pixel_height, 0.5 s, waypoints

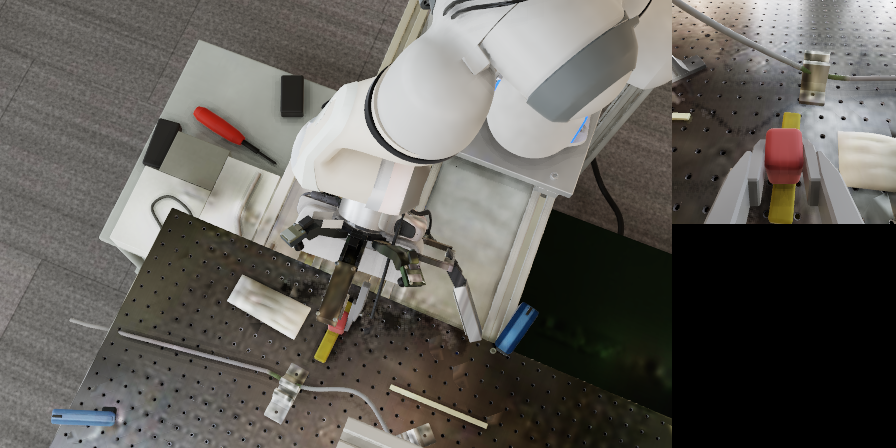R 4 1253 211, -27 57 -77, -94 0 34, 25. Camera 1659, 0 96 28, 100 0 0

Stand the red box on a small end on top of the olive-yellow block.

R338321403501500500530
